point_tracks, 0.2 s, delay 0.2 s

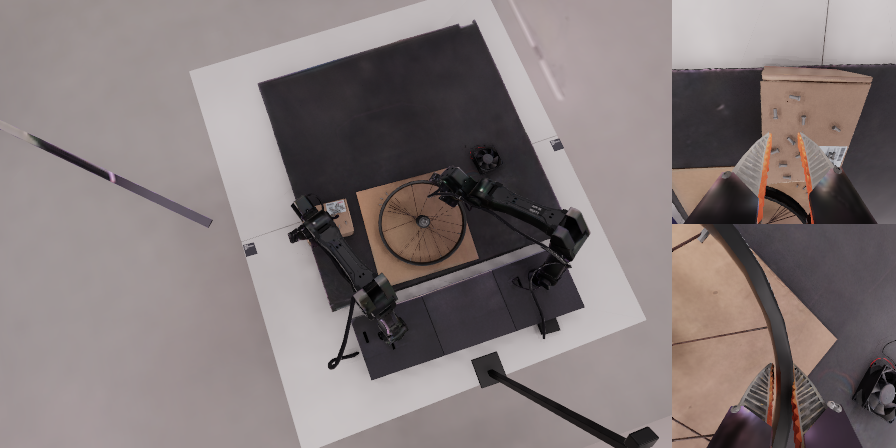R 391 -130 1243, -13 -20 97, 51 -85 -10, 14. L -63 27 1170, -6 10 99, -30 -95 7, 22. Camera 1303, 0 -19 -98
0: (459.9, 191.5, 1.126)
1: (441.3, 192.1, 1.244)
2: (446.4, 184.0, 1.241)
10: (317.7, 229.0, 1.050)
11: (315.6, 226.0, 1.171)
12: (319.2, 237.7, 1.168)

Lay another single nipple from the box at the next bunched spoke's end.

0: (459.4, 191.3, 1.125)
1: (441.1, 191.4, 1.243)
2: (445.5, 184.4, 1.240)
10: (315.2, 229.3, 1.082)
11: (314.8, 228.4, 1.204)
12: (318.9, 239.9, 1.198)
